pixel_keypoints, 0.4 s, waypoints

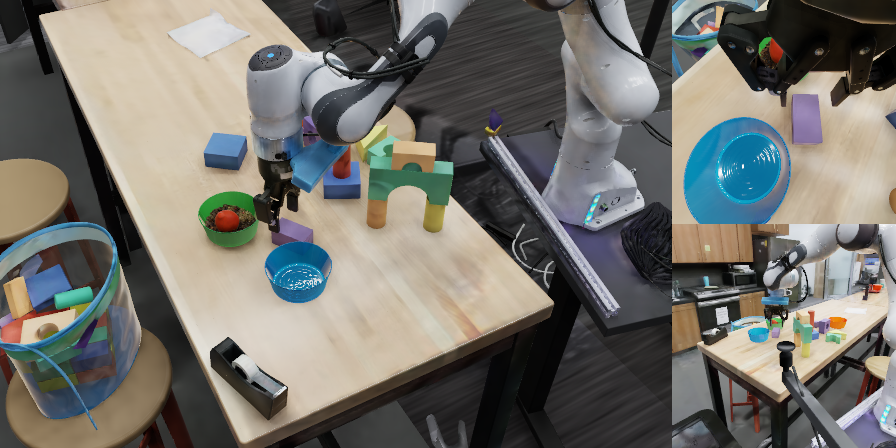R -98 -11 1365, 1 73 68, 48 -60 64, 63. Camera 986, 0 -73 -69

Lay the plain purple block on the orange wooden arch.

R444439518434532516460490518
